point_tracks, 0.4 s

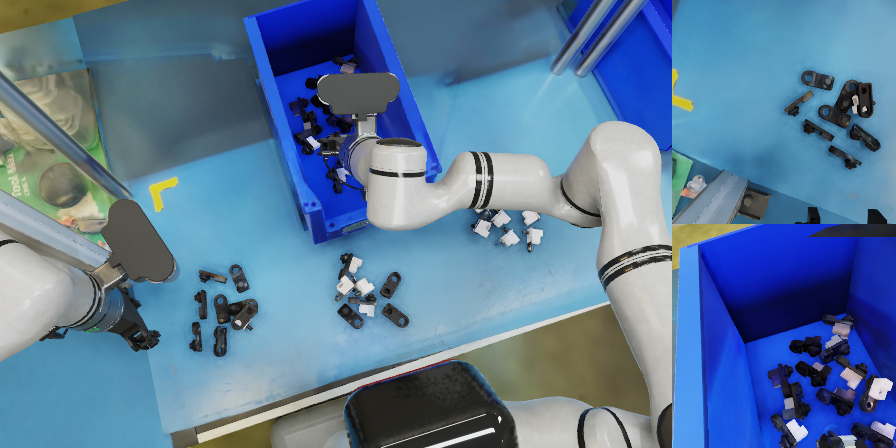R 8 -129 881, -17 -26 95, 99 -6 16, 22. L -261 130 751, 0 27 96, 59 77 -22, 44. Camera 908, 0 -27 -96
0: (356.4, 151.7, 0.767)
1: (327.9, 142.1, 0.878)
2: (354.0, 141.0, 0.884)
10: (105.0, 309.7, 0.636)
11: (153.3, 340.6, 0.744)
12: (128.6, 301.9, 0.759)

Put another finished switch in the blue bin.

0: (354.5, 154.4, 0.787)
1: (333.5, 144.6, 0.900)
2: (345.8, 144.1, 0.903)
10: (105.0, 309.7, 0.636)
11: (153.5, 340.9, 0.744)
12: (128.5, 301.7, 0.759)
